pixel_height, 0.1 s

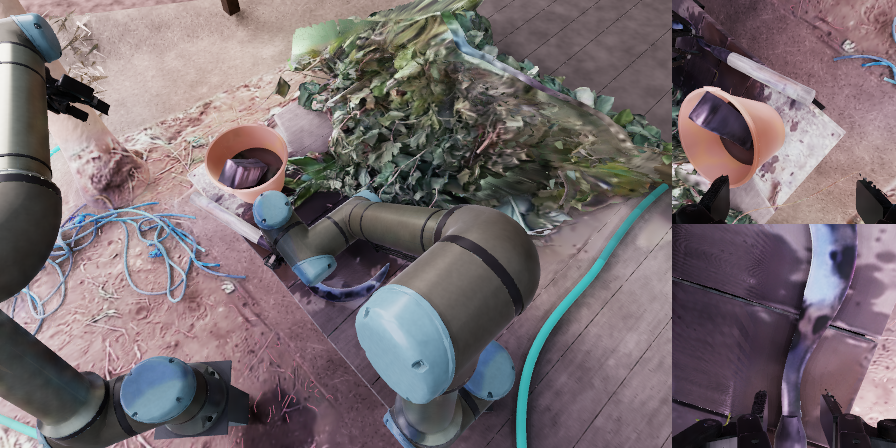R -140 982 434, -3 99 13, -54 10 -84, 40. L -544 684 645, 53 85 8, -84 50 22, 87. Camera 1031, -1 88 47, 100 1 0

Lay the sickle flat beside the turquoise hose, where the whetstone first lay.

R285246121501500500509 L097114347500500500501
